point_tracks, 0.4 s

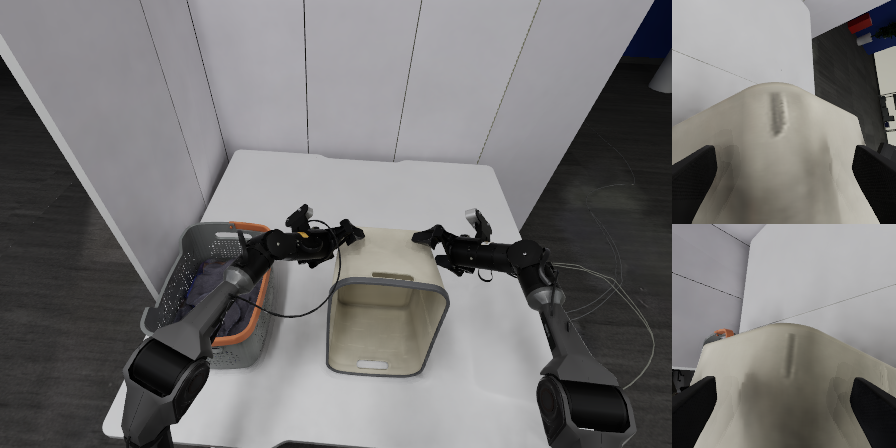R 220 58 825, -64 -5 77, 62 55 55, 99. L 18 46 820, 66 1 75, 66 -48 -58, 99. Camera 938, 3 -70 -71
0: (476.9, 254.3, 0.733)
1: (416.4, 235.1, 0.792)
2: (440.5, 261.0, 0.858)
10: (306.6, 245.6, 0.731)
11: (361.3, 232.0, 0.786)
12: (327.2, 254.5, 0.855)

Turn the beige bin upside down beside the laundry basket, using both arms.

0: (474.5, 251.7, 0.740)
1: (414.8, 231.7, 0.797)
2: (438.0, 257.6, 0.865)
10: (307.4, 243.6, 0.740)
11: (361.3, 229.0, 0.795)
12: (327.8, 251.7, 0.865)
